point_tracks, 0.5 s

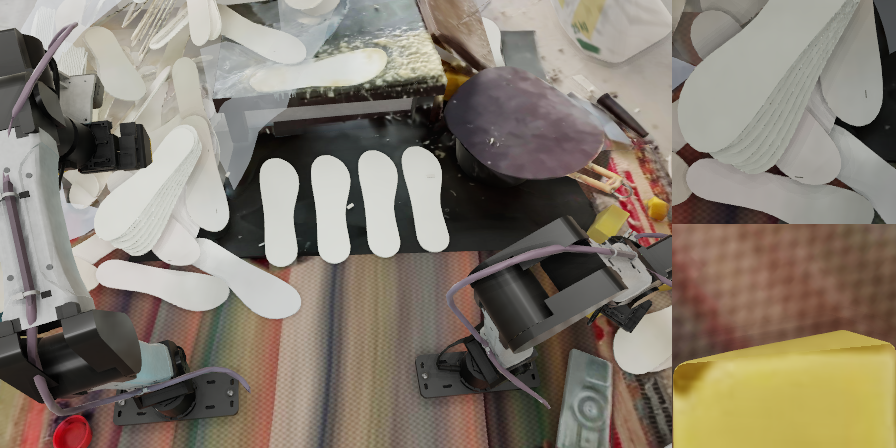R 462 124 913, 27 20 94, 75 57 -34, 86. L -333 -95 731, -3 5 100, 99 -11 3, 93. Camera 893, -1 -51 -86
0: (612.0, 288.0, 0.800)
1: (569.0, 275.6, 0.931)
2: (624.2, 312.3, 0.895)
10: (59.4, 139.3, 0.612)
11: (142.3, 153.3, 0.733)
12: (62.1, 161.9, 0.729)

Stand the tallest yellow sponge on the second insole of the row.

0: (611.0, 287.5, 0.800)
1: (569.3, 275.9, 0.931)
2: (622.0, 310.8, 0.896)
10: (59.4, 139.5, 0.611)
11: (142.6, 153.3, 0.733)
12: (61.9, 162.1, 0.729)
